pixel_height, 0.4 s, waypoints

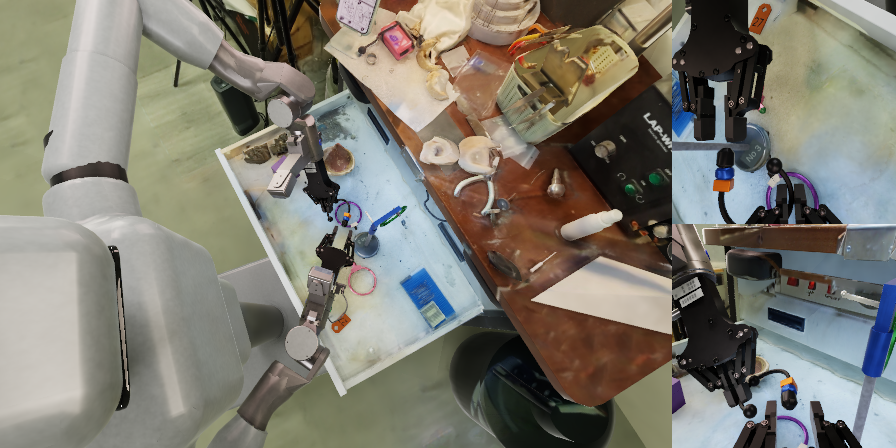R 15 790 179, 31 12 94, 95 0 -31, 27. L -21 817 248, 24 75 -62, -87 45 20, 5. Camera 924, 0 97 25, 100 0 0

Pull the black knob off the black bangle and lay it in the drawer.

R342234134499501501499 L329209101479497499495
